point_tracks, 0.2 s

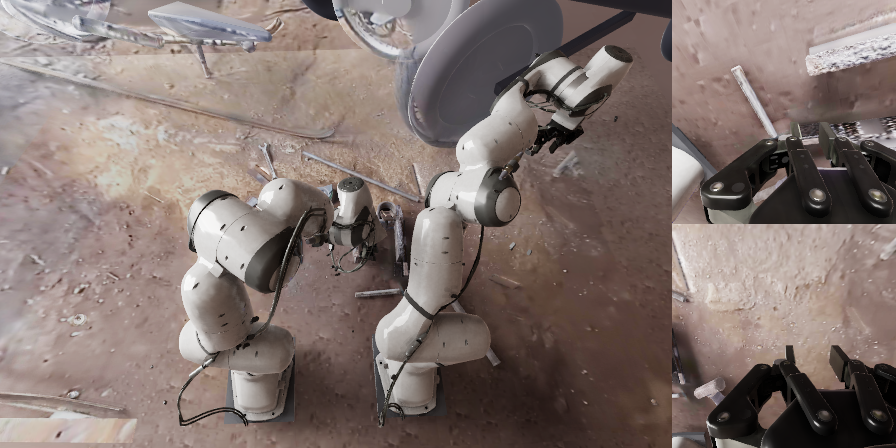R 646 -233 1172, -1 47 88, 100 0 2, 46. L 122 98 1242, 25 59 77, 30 -80 51, 27. Camera 1269, 1 -46 -89
0: (565.6, 121.4, 1.066)
1: (533.8, 148.8, 1.171)
2: (554.8, 148.8, 1.172)
10: (366.4, 233.0, 1.150)
11: (375.0, 247.8, 1.254)
12: (371.4, 259.9, 1.230)

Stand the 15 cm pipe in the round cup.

0: (565.5, 121.3, 1.066)
1: (533.7, 148.7, 1.171)
2: (554.7, 148.8, 1.172)
10: (364.0, 247.9, 1.132)
11: (370.3, 258.9, 1.243)
12: (369.0, 272.0, 1.219)
